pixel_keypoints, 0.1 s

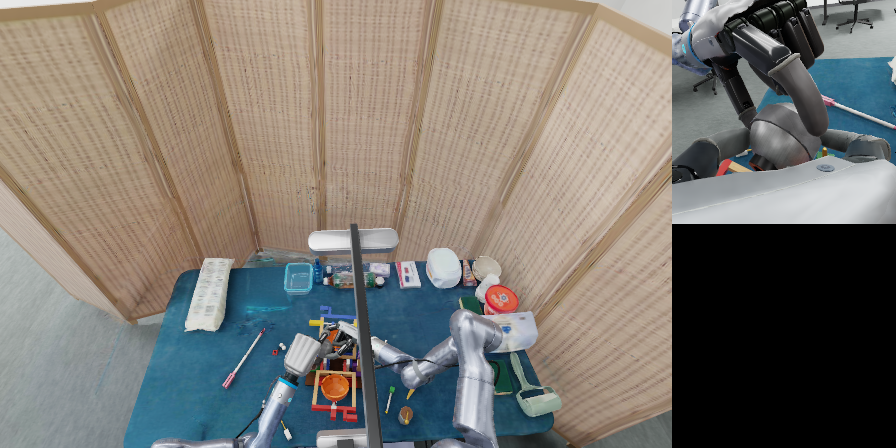R -32 382 1050, -90 42 -7, -32 -56 77, 55, tips -14 90 128, -23 140 135, -28 81 85, -45 83 78, -63 85 73. L -40 380 1047, 58 14 80, 29 -95 -5, 71, tips -1 79 135, 12 143 149, 16 84 79, 34 90 74, 51 88 66. Camera 1247, 0 -69 -72

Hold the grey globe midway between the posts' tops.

R524658500491690516488677485t500500500i500500500 L456695483488662485478708485t500501499i500500500
